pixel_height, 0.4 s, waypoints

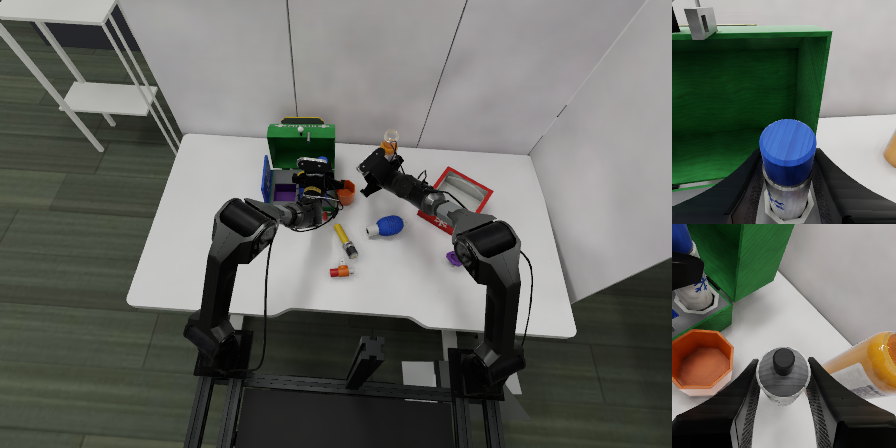R 115 847 637, -37 60 71, 71 -30 63, 34. L -21 849 648, 16 31 94, 99 -3 -16, 34. Camera 961, 2 88 48, 100 -2 0

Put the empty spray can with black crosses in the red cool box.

R370170113500500500466 L325168097487499505467
